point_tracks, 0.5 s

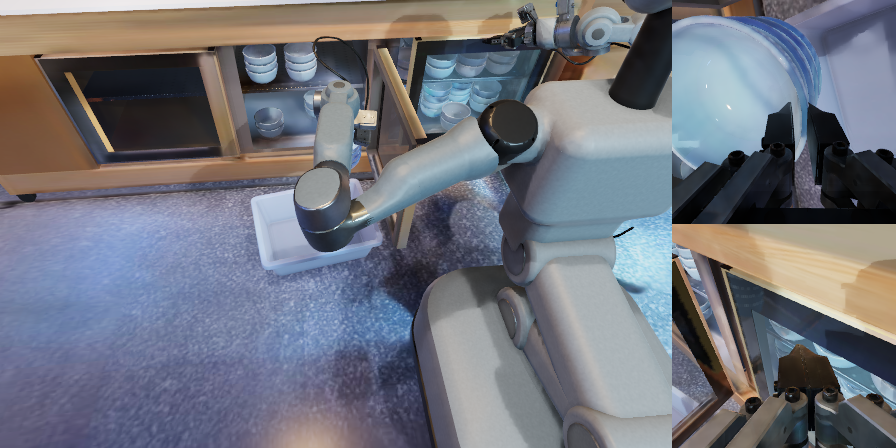R 445 -543 1192, -67 -21 71, 68 -57 47, 0. L 22 -220 1215, 4 19 98, -7 98 -19, 9. Camera 1198, 0 -64 -77
0: (526.4, 36.4, 1.107)
1: (483.9, 42.4, 1.188)
2: (487.3, 40.1, 1.197)
10: (342.1, 135.3, 1.097)
11: (343.0, 155.9, 1.213)
12: (343.6, 147.0, 1.218)

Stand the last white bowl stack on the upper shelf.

0: (526.4, 36.5, 1.107)
1: (483.9, 42.5, 1.188)
2: (487.3, 40.1, 1.197)
10: (335.5, 96.6, 1.101)
11: (336.9, 109.3, 1.221)
12: (337.2, 102.5, 1.220)
